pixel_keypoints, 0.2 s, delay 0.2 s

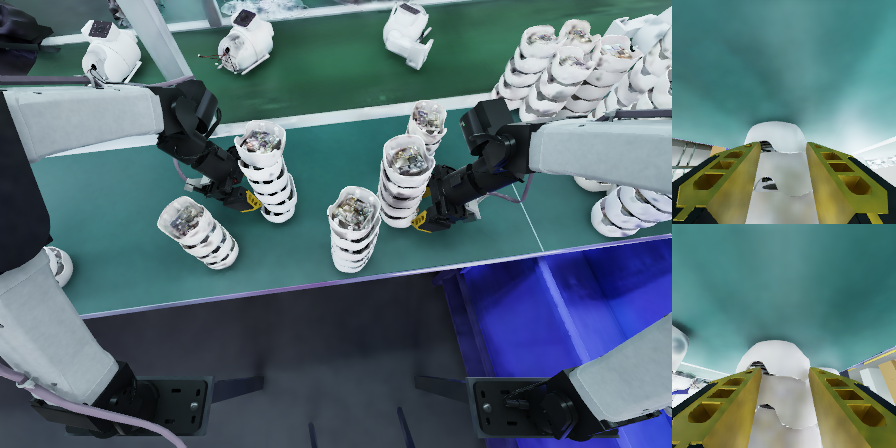R 155 -29 578, -55 33 77, 4 93 -37, 45. L -156 -65 598, 55 41 73, 16 -91 39, 45. Camera 549, -1 -43 -90

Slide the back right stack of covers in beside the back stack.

R640439506582459503585500505 L368405501424437499416475502
